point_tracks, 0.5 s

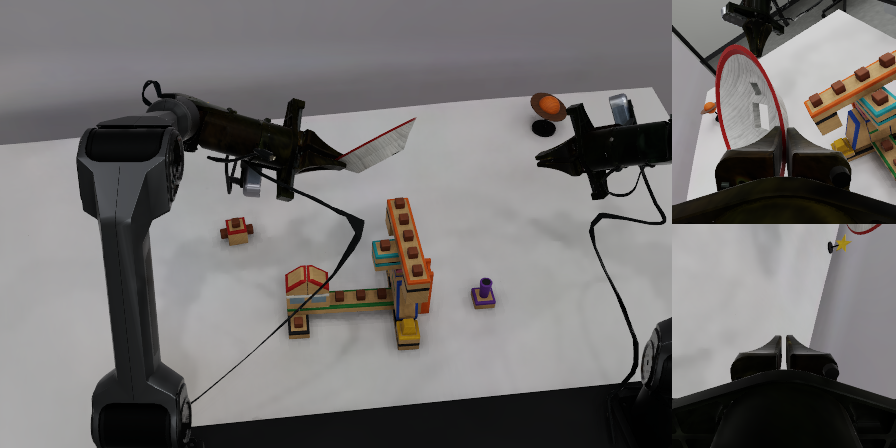R 321 -100 1288, -69 7 72, -35 -90 -25, 4. L -1 -89 1207, 90 20 39, -10 96 -26, 3. Camera 1047, 0 -68 -73
0: (620.7, 147.5, 1.201)
1: (549.4, 165.3, 1.291)
2: (544.9, 150.9, 1.285)
10: (256.8, 141.6, 1.160)
11: (334.7, 169.4, 1.204)
12: (336.4, 154.0, 1.210)

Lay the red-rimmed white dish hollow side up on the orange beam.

0: (619.7, 147.9, 1.203)
1: (548.4, 165.6, 1.292)
2: (544.1, 151.8, 1.286)
10: (266.2, 149.0, 1.131)
11: (341.4, 184.0, 1.180)
12: (346.5, 170.5, 1.178)
